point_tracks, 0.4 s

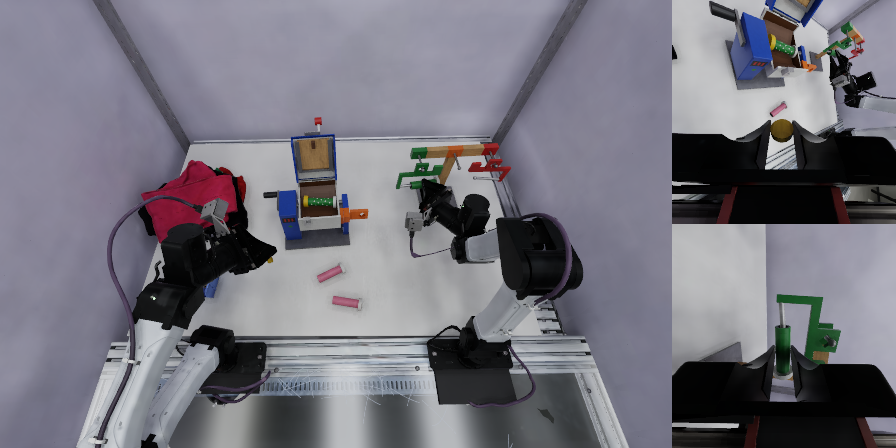R 252 -107 897, -62 -59 52, -4 -64 -77, 22. L -161 59 714, 52 -39 76, 76 -20 -62, 33. Camera 860, -2 -51 -86
0: (457.6, 210.4, 0.835)
1: (422.1, 192.0, 0.913)
2: (424.8, 181.2, 0.881)
10: (224.5, 277.0, 0.623)
11: (273.2, 247.9, 0.698)
12: (258.8, 251.3, 0.731)

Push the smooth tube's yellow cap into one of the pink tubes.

0: (451.1, 210.5, 0.835)
1: (416.4, 189.9, 0.905)
2: (417.5, 184.8, 0.890)
10: (224.5, 277.0, 0.623)
11: (268.5, 249.1, 0.708)
12: (263.1, 250.4, 0.721)
